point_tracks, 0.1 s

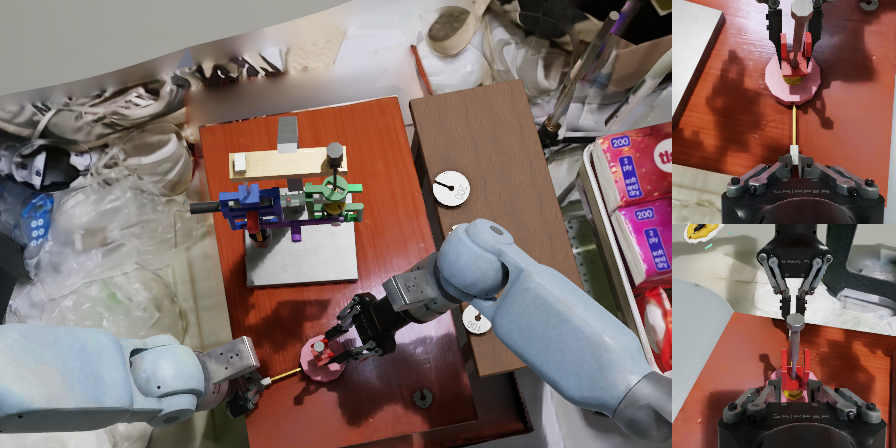R -14 187 1311, -65 48 59, -39 -88 28, 26. L -110 233 1327, 31 18 93, 36 89 -29, 8. Camera 1352, 0 -30 -95
0: (382.4, 318.7, 1.240)
1: (332.4, 368.0, 1.305)
2: (320.0, 339.0, 1.317)
10: (226.2, 382.4, 1.215)
11: (264.3, 392.4, 1.323)
12: (257.7, 374.4, 1.331)

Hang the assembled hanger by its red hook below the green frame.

0: (382.4, 318.7, 1.240)
1: (328.9, 359.8, 1.308)
2: (323.5, 347.1, 1.314)
10: (229.3, 381.4, 1.216)
11: (264.1, 389.3, 1.326)
12: (259.4, 376.5, 1.332)
